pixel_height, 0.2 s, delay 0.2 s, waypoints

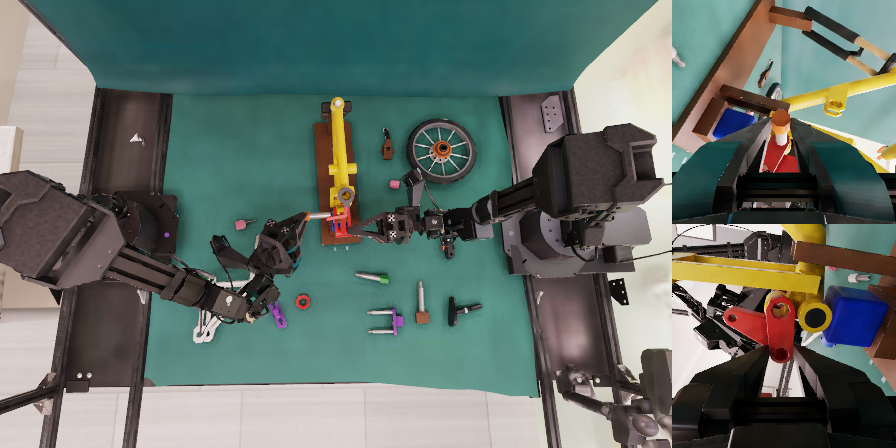R 46 687 141, -100 1 -8, 0 99 15, 19. L -58 677 163, 44 27 86, -2 -95 31, 15. Camera 793, 2 97 22, 100 -2 0

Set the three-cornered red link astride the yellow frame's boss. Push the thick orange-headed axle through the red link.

R352232109500500500481 L301220116500500500485
